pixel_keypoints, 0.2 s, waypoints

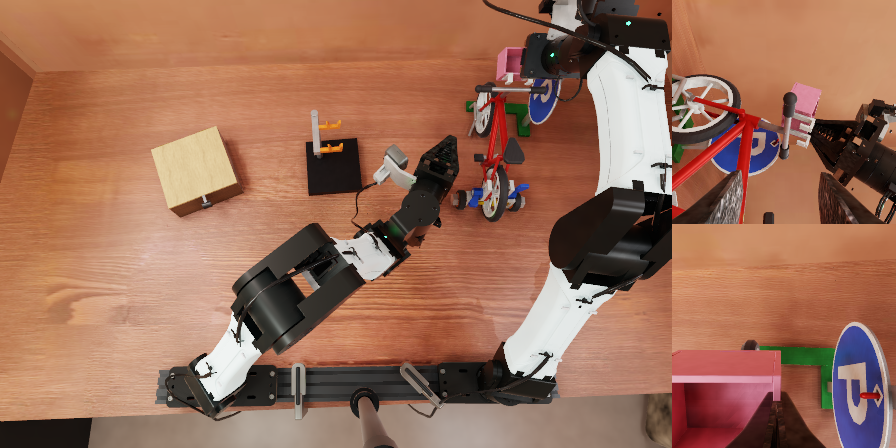R 362 -297 691, 5 -32 95, 100 4 -3, 3. L 204 -140 692, 45 -86 24, -6 -30 -95, 39. Camera 786, -2 -32 -95

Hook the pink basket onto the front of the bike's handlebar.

R728250501689260501698261501 L584468500615373496607398504
